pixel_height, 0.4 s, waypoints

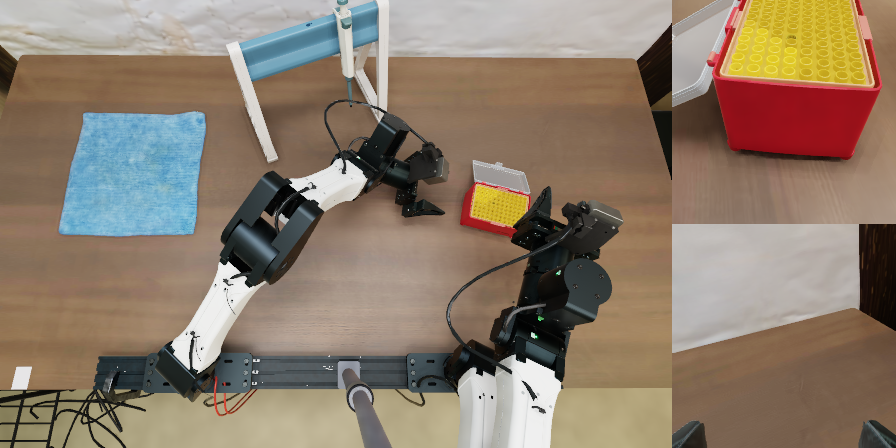R 368 549 208, 41 10 91, 91 6 -42, 57. L 231 730 300, 91 36 -20, -20 -5 -98, 95. Camera 788, 1 95 30, 100 -1 0

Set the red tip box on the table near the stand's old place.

R558207221492500496501 L441189056502497501501
